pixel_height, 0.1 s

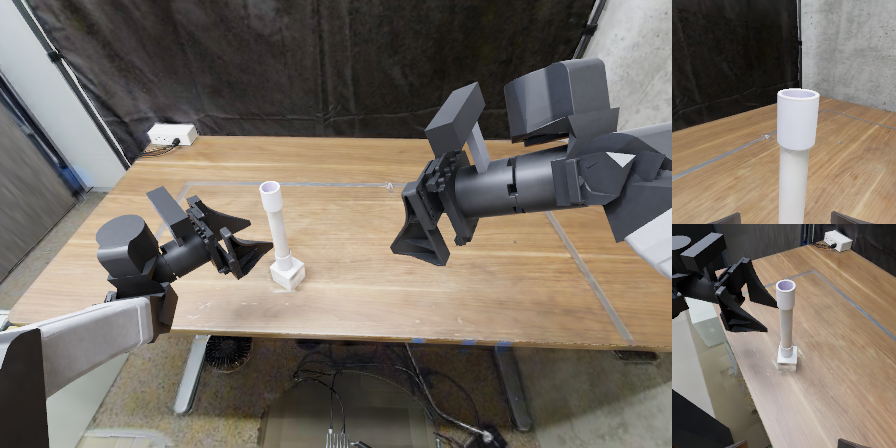R 98 313 288, -72 56 42, 50 -1 87, 74. L -150 432 384, 74 1 67, 67 -3 -74, 74. Camera 604, 0 72 69, 100 1 0

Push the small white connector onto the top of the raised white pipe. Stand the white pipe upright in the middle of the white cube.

R410230291500500500499 L238241191503504502500
